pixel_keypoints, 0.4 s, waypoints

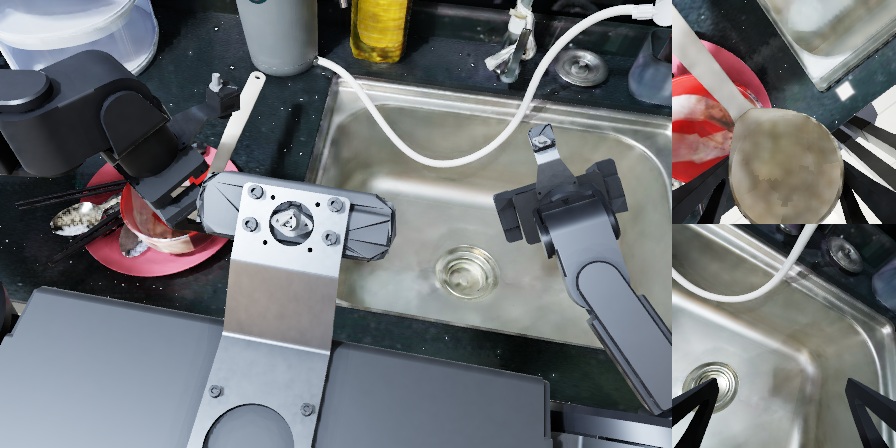R 286 -46 773, 17 -32 93, 91 -30 -27, 99. L -159 -21 631, 21 52 83, 66 55 -51, 76. Camera 660, 0 -54 -84

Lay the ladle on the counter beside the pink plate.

R730490500666470501760426499 L367444538433565541386499529
